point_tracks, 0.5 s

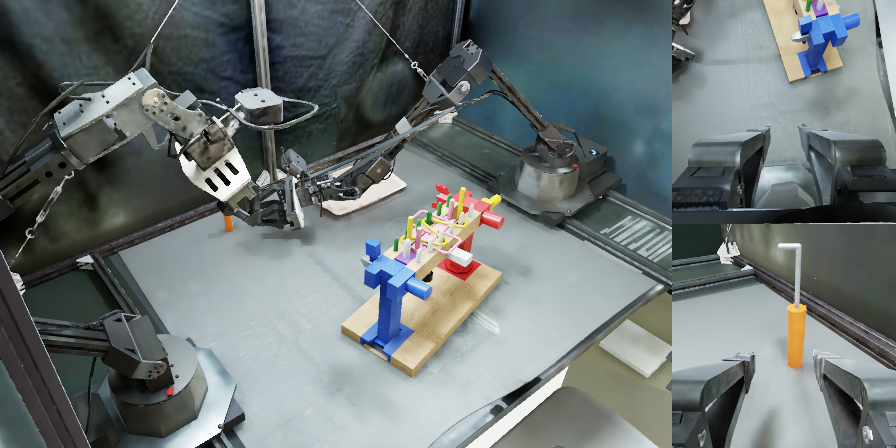R -180 -21 1206, -97 23 4, -11 -59 80, 40. L -118 -14 765, 39 55 74, 54 51 -67, 23. Camera 755, 0 -80 -60
0: (305.8, 200.8, 1.201)
1: (250.7, 222.2, 1.182)
2: (251.1, 206.1, 1.230)
10: (197.3, 156.6, 0.676)
11: (255.5, 221.6, 0.750)
12: (241.8, 205.8, 0.779)

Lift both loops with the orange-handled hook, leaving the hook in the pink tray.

0: (300.7, 200.5, 1.209)
1: (245.0, 219.5, 1.189)
2: (246.3, 203.4, 1.238)
10: (199.9, 157.3, 0.679)
11: (256.7, 223.1, 0.753)
12: (242.9, 207.1, 0.781)
